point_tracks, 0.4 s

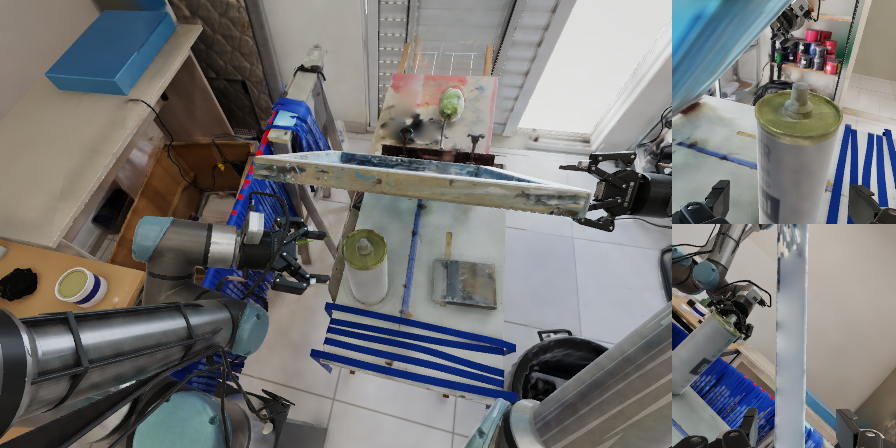R 407 -68 618, -98 -13 17, 9 -96 -25, 62. L -18 64 660, 92 14 36, 9 84 -54, 88. Camera 752, -13 -52 -84
0: (636.1, 194.3, 0.597)
1: (555.5, 208.4, 0.628)
2: (566.9, 163.5, 0.608)
10: (264.8, 250.4, 0.616)
11: (328.9, 283.3, 0.631)
12: (324.9, 233.5, 0.689)

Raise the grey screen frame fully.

done
